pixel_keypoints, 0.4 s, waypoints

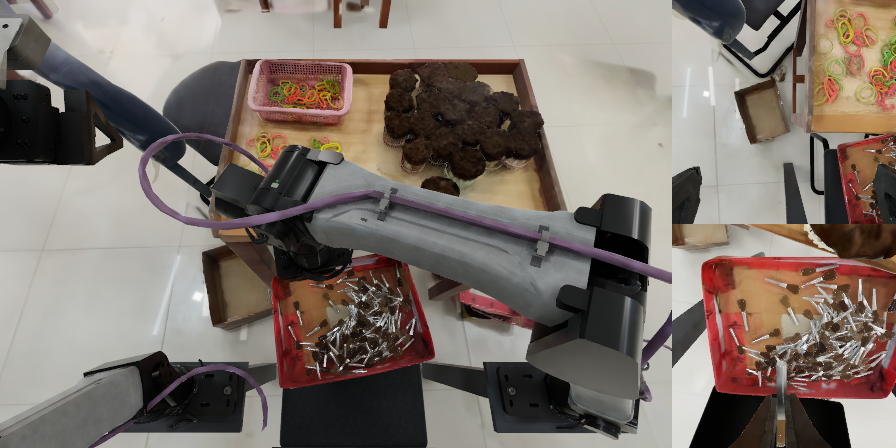R -32 67 501, 2 39 92, 98 -21 6, 4. L -296 -92 342, 2 -7 100, 100 0 -2, 90. Camera 578, 0 -38 -92

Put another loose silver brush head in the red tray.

R453576516457602514468598514 L115329500285376500188378500
